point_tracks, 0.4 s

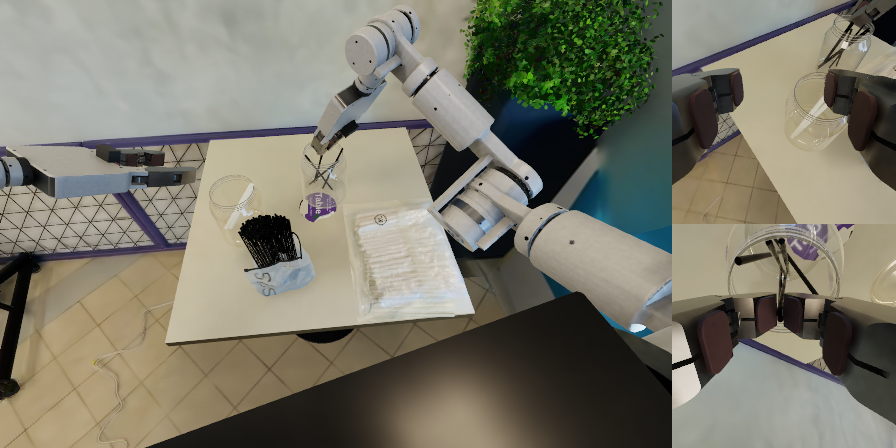R -38 -228 959, -35 26 90, -71 56 -43, 17. L -392 -140 780, 43 -19 88, 84 43 -32, 100. Base. Head -19 55. Camera 820, 0 -60 -80
0: (337.2, 126.5, 0.851)
1: (327.6, 145.0, 0.967)
2: (318.7, 150.6, 0.951)
10: (125.6, 168.3, 0.674)
11: (192.6, 175.9, 0.761)
12: (158.9, 157.4, 0.799)
base: (0.000, 0.000, 0.000)
head: (-0.328, 0.964)

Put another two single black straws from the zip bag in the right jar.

0: (337.4, 124.6, 0.842)
1: (331.2, 141.3, 0.964)
2: (315.2, 151.6, 0.936)
10: (125.6, 168.2, 0.674)
11: (192.5, 175.9, 0.761)
12: (159.0, 157.4, 0.799)
head: (-0.326, 0.962)
